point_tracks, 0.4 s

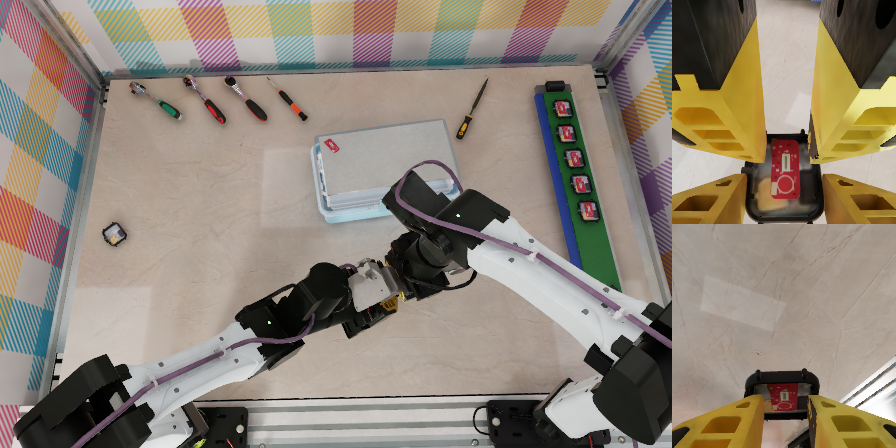R 106 96 793, -26 45 86, 40 86 -33, 22. L 81 109 800, 79 -15 60, 41 85 -33, 37. Camera 902, -2 -36 -93
0: (431.3, 253.3, 0.690)
1: (394.7, 270.8, 0.800)
2: (405.9, 293.4, 0.786)
10: (327.2, 307.5, 0.728)
11: (392.5, 304.7, 0.790)
12: (377.3, 274.3, 0.809)

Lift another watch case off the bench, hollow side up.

0: (430.6, 243.7, 0.682)
1: (396.3, 271.9, 0.786)
2: (407.0, 291.8, 0.770)
10: (327.3, 307.4, 0.728)
11: (387.6, 294.6, 0.796)
12: (382.2, 283.9, 0.803)
